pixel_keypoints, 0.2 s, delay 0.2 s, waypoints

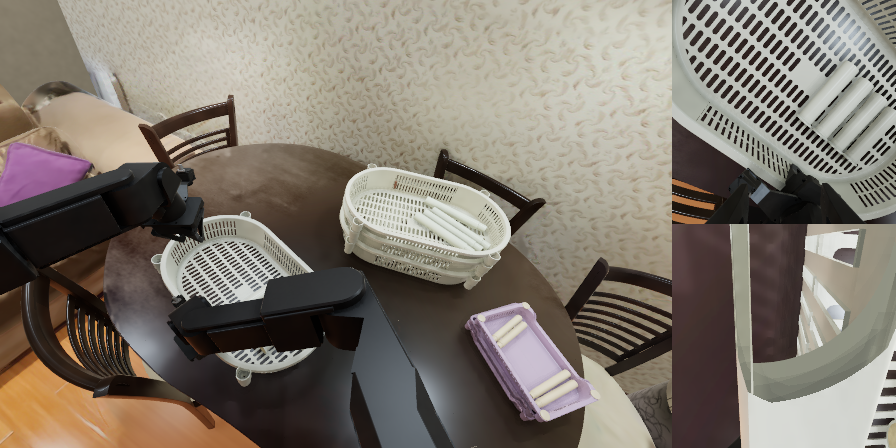R -284 281 717, -6 62 78, 68 -55 49, 15. L -302 27 642, 4 58 81, 100 0 -5, 37. Camera 776, 14 -69 -71

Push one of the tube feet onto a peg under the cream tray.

R364642459376677470384667460 L335455478375512482351513482
